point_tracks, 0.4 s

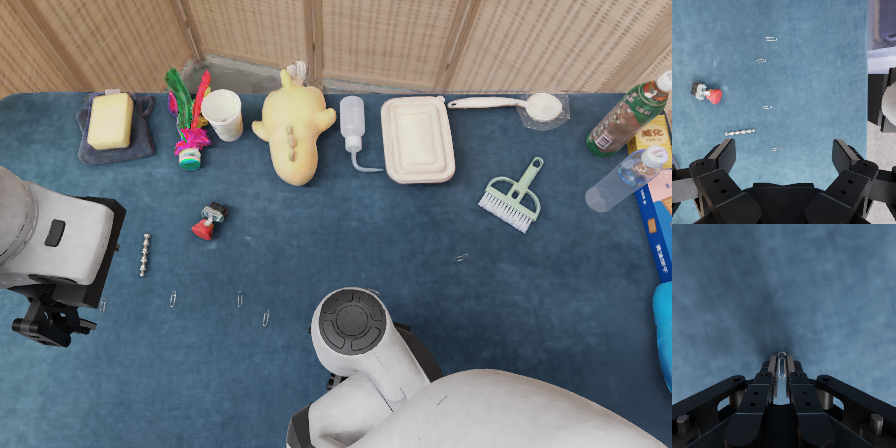R 15 216 784, 0 36 93, -28 89 -35, 7. L -271 69 539, 1 36 93, -12 93 -36, 85. Camera 834, 0 -36 -93
0: (346.9, 345.7, 0.672)
1: (347.2, 346.4, 0.789)
2: (342.7, 362.6, 0.780)
10: (34.3, 251.9, 0.427)
11: (83.5, 331.1, 0.520)
12: (111.0, 241.3, 0.558)

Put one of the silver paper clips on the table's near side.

0: (347.3, 345.7, 0.670)
1: (347.2, 348.3, 0.786)
2: (343.8, 360.3, 0.779)
